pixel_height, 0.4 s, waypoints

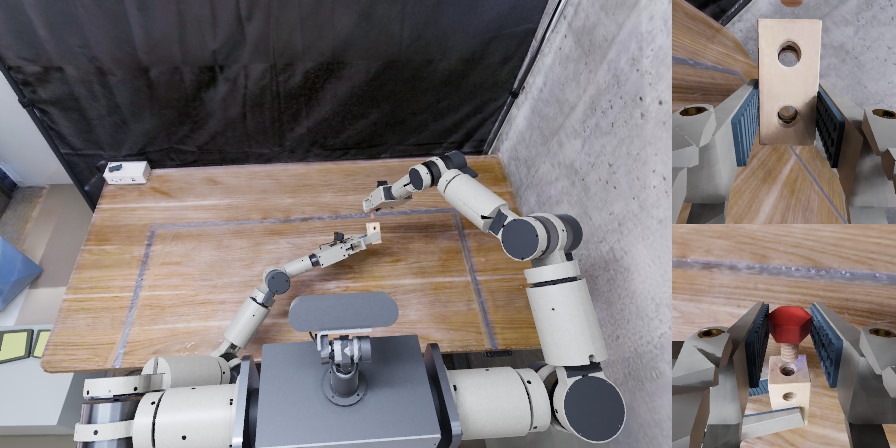R 108 938 710, -24 88 40, 96 16 23, 25. L 110 996 649, 90 0 43, 28 -76 -58, 29. Camera 1130, 0 82 57, 100 0 0

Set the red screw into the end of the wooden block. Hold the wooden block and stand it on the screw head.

R372211186500495496475 L373236133500500500471
